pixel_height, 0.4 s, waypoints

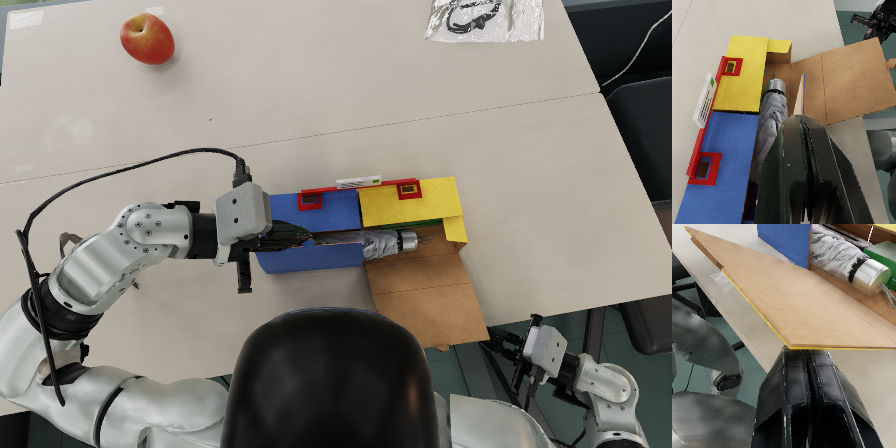R 203 612 35, -85 31 43, 45 1 89, 0. L -41 467 138, 89 44 14, 16 -2 -99, 0. Camera 671, 0 95 31, 100 0 0

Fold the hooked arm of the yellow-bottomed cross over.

R477331059500501500500 L303236203501500500500
